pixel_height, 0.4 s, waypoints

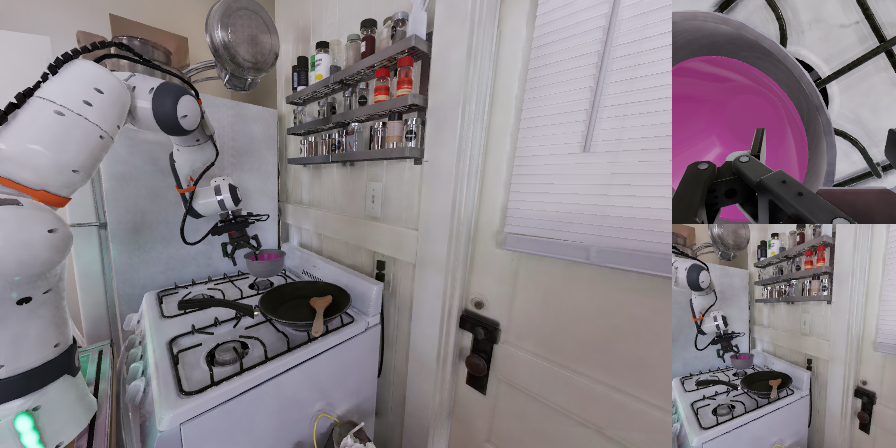R -351 343 966, 27 96 -3, -96 26 -8, 87. Camera 442, 0 18 98, 100 -3 0

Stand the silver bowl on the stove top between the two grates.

R247261107500500500456
